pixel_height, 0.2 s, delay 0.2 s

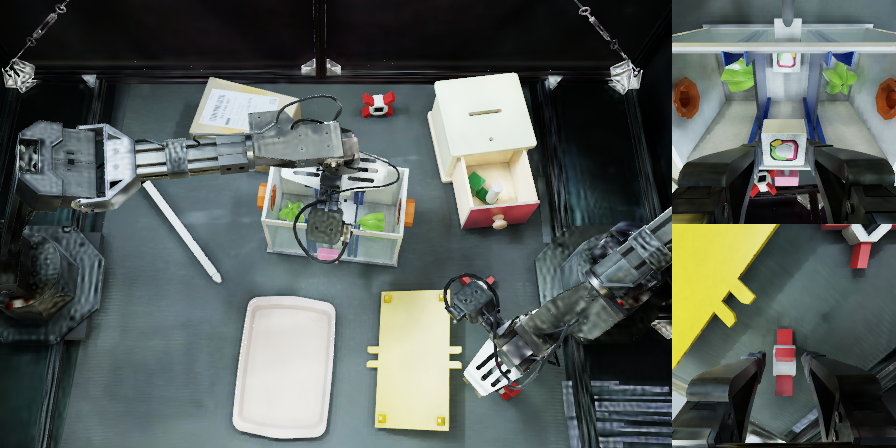R 255 1007 165, 0 100 0, 79 0 61, 33. L 10 915 446, 4 98 22, -99 1 12, 37. Camera 1066, 0 93 37, 100 0 0

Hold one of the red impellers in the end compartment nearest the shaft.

R496367053500500500467 L338191105499499502492
